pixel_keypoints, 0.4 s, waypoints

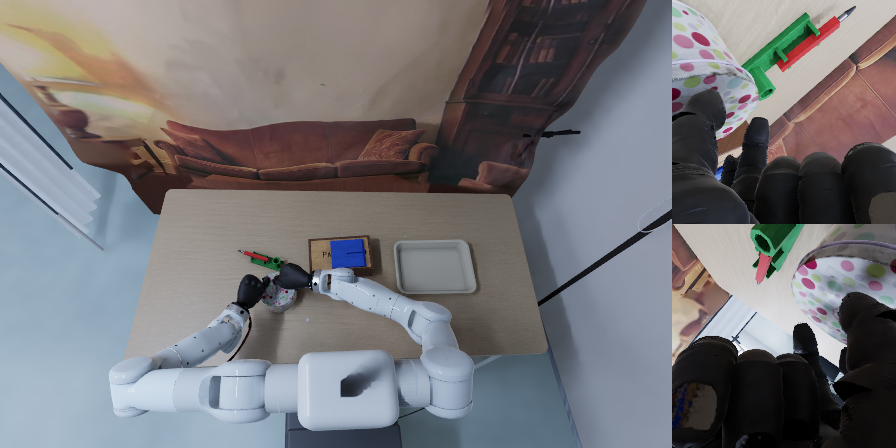R -191 205 1387, -46 45 77, 84 51 20, 33, tips 5 -128 190, 5 -168 193, -6 -135 119, 4 -134 105, 26 -135 103. L -272 227 1380, 29 14 94, 28 -96 6, 31, tips 14 132 192, 18 174 189, -2 143 106, 14 142 90, 39 133 86. Camera 1410, 0 -50 -87

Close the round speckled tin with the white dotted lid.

R462567510443577510457590511t500500500i500500500 L410593507429581507424605507t500500500i500500500
